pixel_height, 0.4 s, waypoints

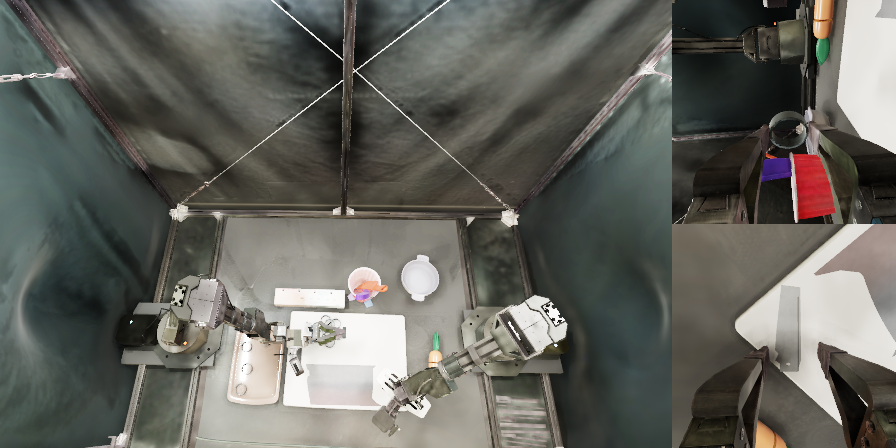R 185 1212 63, -1 100 -1, -76 0 65, 40. L 19 1121 212, 100 2 -3, -2 100 1, 30. Camera 1234, 0 89 45, 100 0 0

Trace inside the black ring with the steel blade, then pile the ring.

R400392012501501498499 L341333113500500500484
